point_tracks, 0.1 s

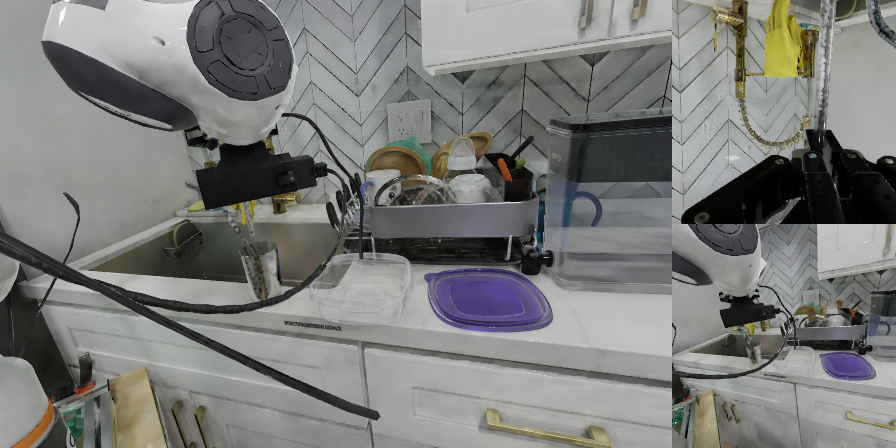R -172 -137 545, -32 -5 95, -93 21 -30, 9. Camera 557, -11 -94 -33
0: (234.0, 124.2, 0.431)
1: (240.9, 139.9, 0.549)
2: (223.2, 142.3, 0.541)

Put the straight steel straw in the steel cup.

0: (237.6, 140.2, 0.436)
1: (241.1, 152.8, 0.553)
2: (228.8, 154.5, 0.547)
